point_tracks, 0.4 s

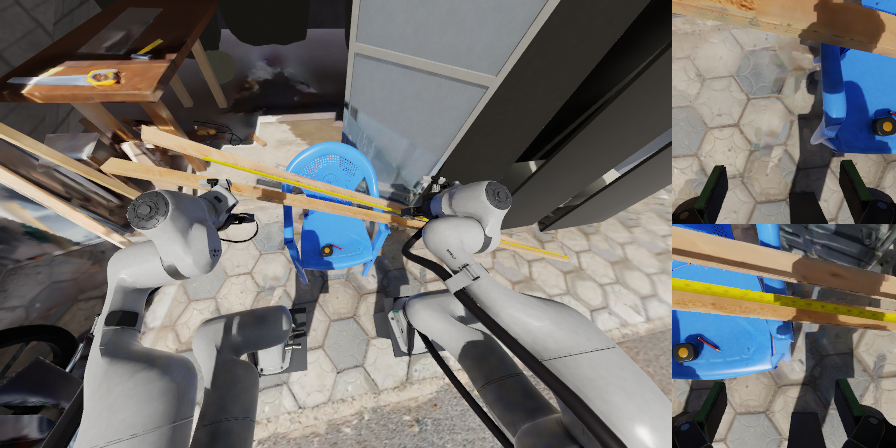R 307 -40 755, -17 7 98, 98 -3 17, 90. L -348 -11 660, -8 4 100, 99 -7 9, 91. Camera 1009, 5 -48 -88
0: (432.4, 209.8, 0.637)
1: (399.6, 214.4, 0.746)
2: (424.7, 213.8, 0.764)
10: (218.6, 218.7, 0.540)
11: (253.2, 219.8, 0.665)
12: (220.4, 222.1, 0.655)

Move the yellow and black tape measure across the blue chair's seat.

0: (415.6, 212.8, 0.674)
1: (384.0, 217.6, 0.771)
2: (406.7, 219.4, 0.804)
